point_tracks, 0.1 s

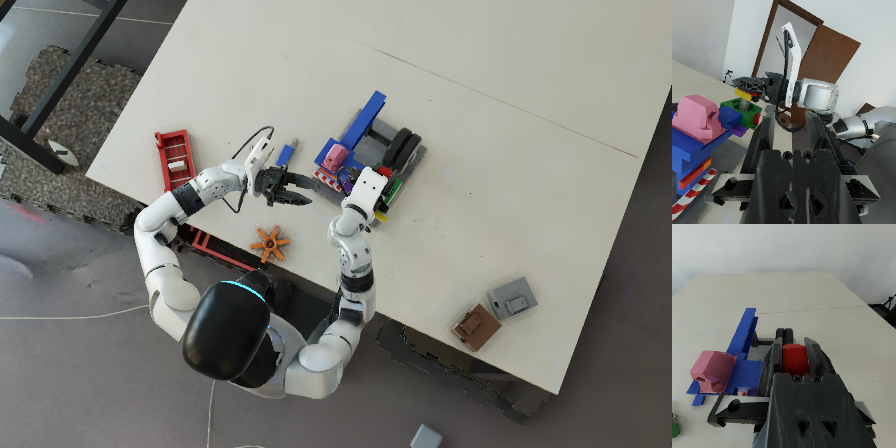R 102 -109 1233, 52 -73 45, 84 53 -11, 30. L -50 -61 1204, 94 23 -26, -34 70 -62, 39. Camera 1398, 0 -23 -97
0: (356.7, 212.9, 1.179)
1: (376.2, 163.6, 1.236)
2: (397.1, 176.3, 1.230)
10: (255.3, 180.1, 1.235)
11: (304.9, 203.0, 1.185)
12: (315.9, 183.0, 1.222)

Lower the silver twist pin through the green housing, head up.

0: (356.6, 213.3, 1.182)
1: (382.1, 167.7, 1.237)
2: (390.6, 172.9, 1.234)
10: (255.3, 180.0, 1.235)
11: (304.8, 203.1, 1.185)
12: (316.0, 182.8, 1.222)
